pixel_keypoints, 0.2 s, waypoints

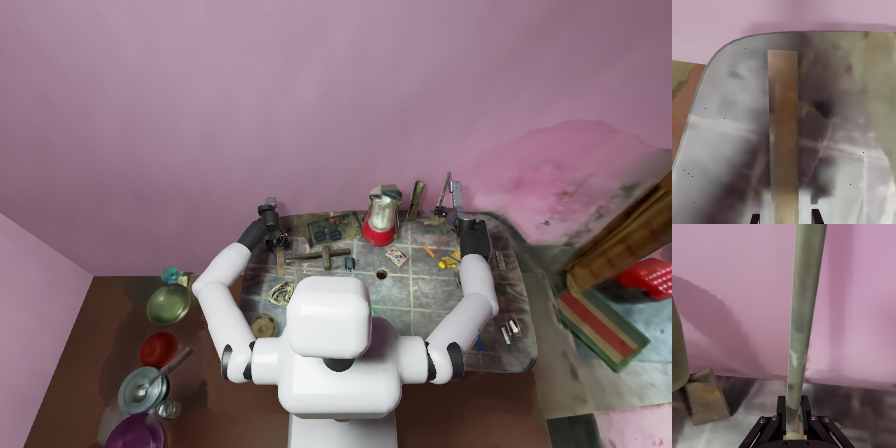R 441 -67 1468, -8 -28 96, 100 -1 8, 12. L -237 104 1439, 1 49 87, 99 -13 7, 50. Camera 1294, -2 -54 -84

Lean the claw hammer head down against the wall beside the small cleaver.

R614488503600478503605477503 L439517500453535500434539500
